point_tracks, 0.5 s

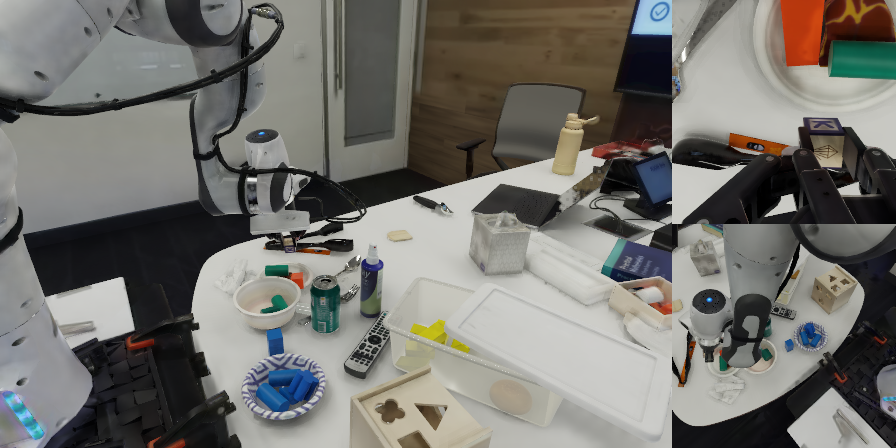R -125 50 1119, 9 69 72, -99 10 3, 28. Camera 628, -1 -90 -44
0: (280.7, 210.7, 1.033)
1: (297.9, 242.0, 1.118)
2: (280.0, 243.7, 1.120)

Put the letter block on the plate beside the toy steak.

0: (278.3, 226.4, 1.047)
1: (289.8, 256.6, 1.133)
2: (282.5, 256.8, 1.135)
